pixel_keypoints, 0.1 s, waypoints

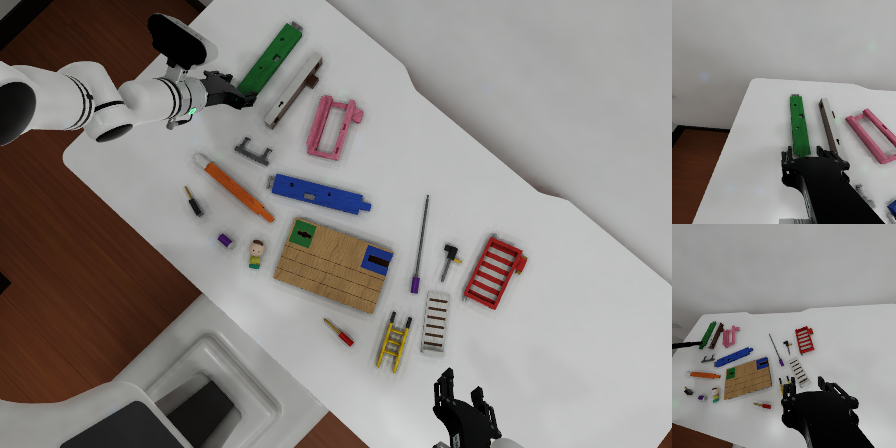R 174 225 607, 16 -42 89, 83 55 11, 46. L -184 -257 838, 32 -34 88, 82 57 -7, 54. Camera 843, 0 -13 -99

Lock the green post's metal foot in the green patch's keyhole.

R636859501608728502644761501 L368306506422315505388281505
